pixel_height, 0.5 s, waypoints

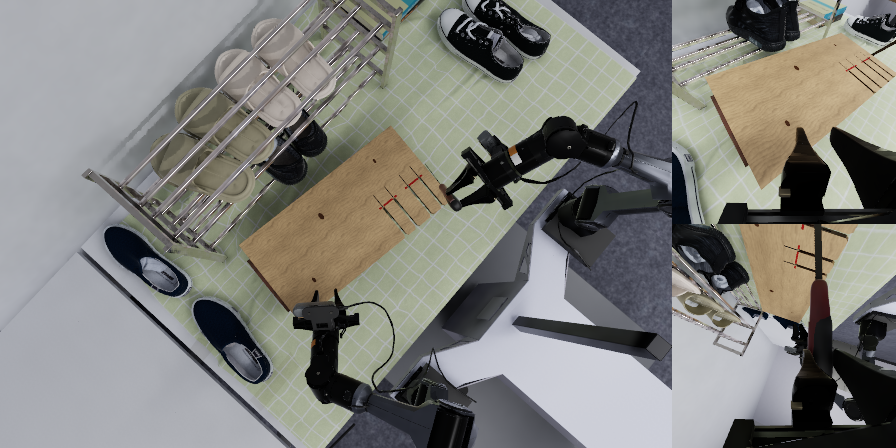R 249 1028 192, -71 58 -39, 66 35 -67, 30. L -15 1200 -8, 1 67 75, 99 -9 6, 37. Camera 1358, 1 99 13, 100 -1 0

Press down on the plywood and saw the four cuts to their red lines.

R424212306499499504470 L326301167502496501501
